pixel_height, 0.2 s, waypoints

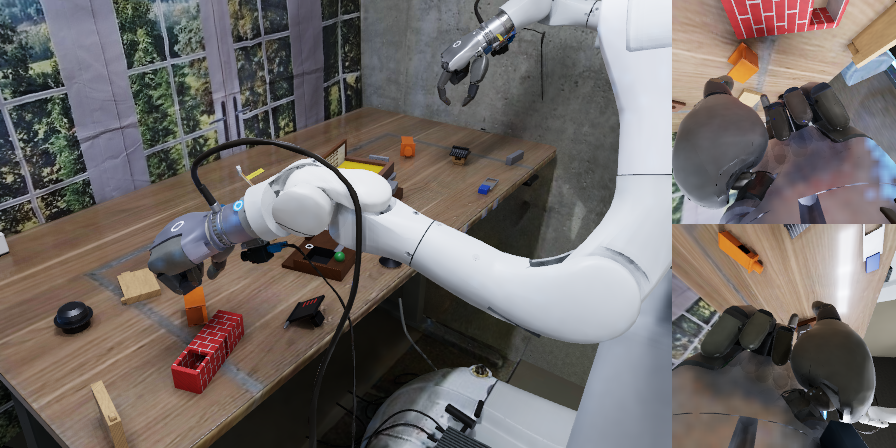R 300 351 1289, 0 100 -1, 96 0 -28, 27, tips -69 -141 229, -66 -177 228, -38 -144 129, -10 -143 128, 2 -156 117. L -223 460 669, -8 97 25, -95 0 -30, 48, tips -69 135 224, -68 195 225, -30 148 125, -9 148 127, 6 160 114. Camera 550, 0 48 88, 100 0 0

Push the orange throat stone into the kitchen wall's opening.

R456102199500500501502t500500500i500501500m500500500 L193280089500500500499
